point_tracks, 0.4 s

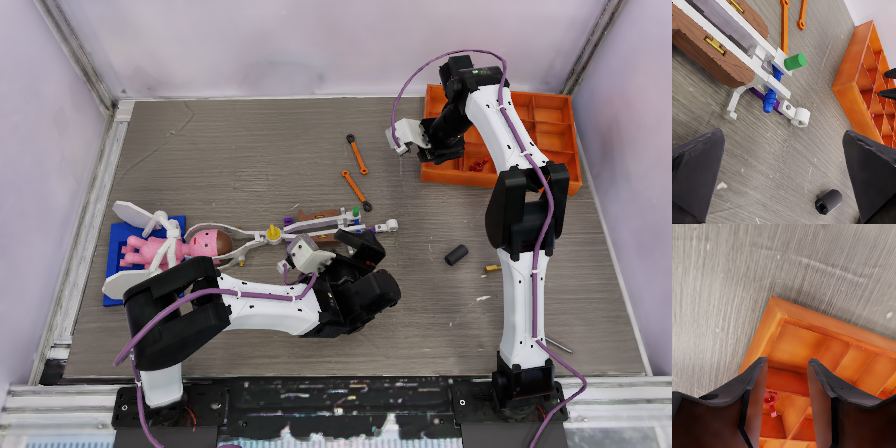R 209 -149 1068, -34 37 86, -30 -91 27, 32. L 33 48 972, -9 -66 75, 55 -66 -51, 88. Camera 962, -2 -49 -87
0: (465.8, 123.5, 0.965)
1: (438.4, 164.9, 1.061)
2: (429.7, 143.6, 1.075)
10: (360.5, 296.0, 0.882)
11: (369.3, 230.5, 0.944)
12: (337.4, 265.9, 0.999)

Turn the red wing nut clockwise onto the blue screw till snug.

0: (484.1, 116.7, 0.965)
1: (473.2, 160.3, 1.065)
2: (461.1, 140.9, 1.084)
10: (360.6, 296.0, 0.882)
11: (369.4, 230.2, 0.944)
12: (337.4, 266.0, 1.000)
